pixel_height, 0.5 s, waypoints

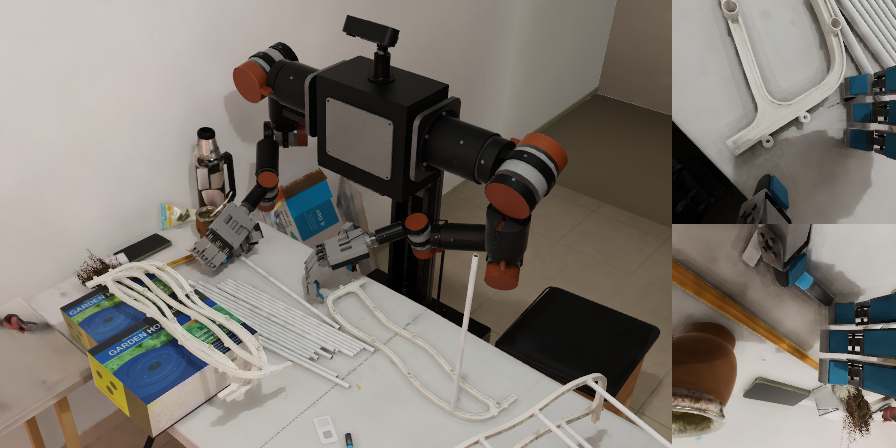R -364 1359 1800, -51 77 38, 76 20 62, 36, tips -99 -61 139, -106 -121 140, -70 -123 129, -44 -138 126. L 13 1341 1691, 21 98 3, -76 18 -63, 92, tips -103 50 143, -126 157 144, -101 179 142, -67 186 140. Camera 1380, 0 56 83, 100 0 0

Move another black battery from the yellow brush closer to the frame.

R218258021500500500499t500500500i500500500 L343277040500517497501i500501500m500501500r500499500
